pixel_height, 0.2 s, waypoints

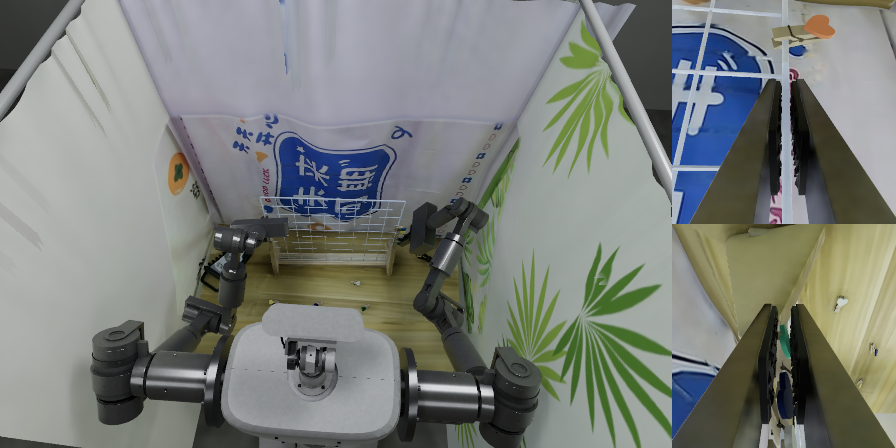R 274 1298 740, -40 91 11, -18 4 -98, 6. L -210 1160 743, -4 72 69, -100 1 -6, 4. Camera 1514, 2 85 53, 100 -2 0

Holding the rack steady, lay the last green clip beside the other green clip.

R407243221499500497494 L265220353499500502496
